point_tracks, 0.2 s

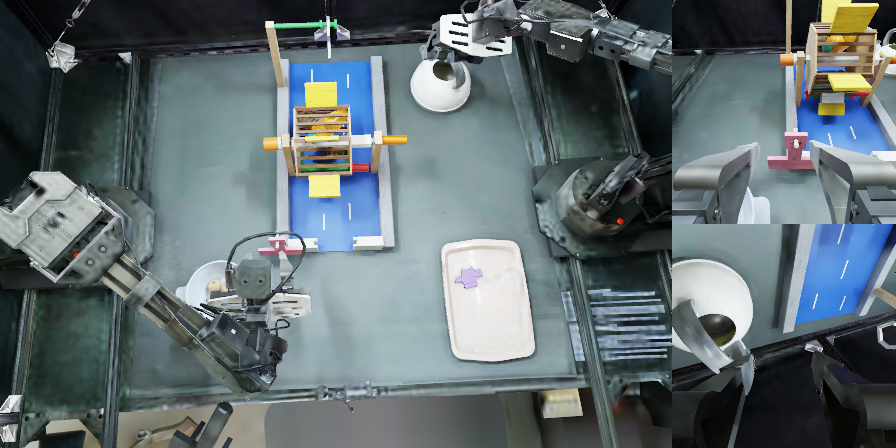R 185 -307 944, -45 -5 89, -89 1 -45, 43. L -116 58 849, -3 -71 70, 100 -3 1, 45. Camera 970, -1 -32 -95
0: (483.8, 38.3, 0.837)
1: (450.9, 58.2, 0.958)
2: (423.3, 53.4, 0.930)
10: (260.0, 320.6, 0.765)
11: (285.0, 258.4, 0.849)
12: (245.6, 259.8, 0.849)

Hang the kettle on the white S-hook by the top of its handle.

0: (490.4, 44.6, 0.836)
1: (461.5, 57.7, 0.958)
2: (432.8, 59.4, 0.935)
10: (259.9, 320.6, 0.765)
11: (285.4, 258.3, 0.849)
12: (245.1, 259.7, 0.849)
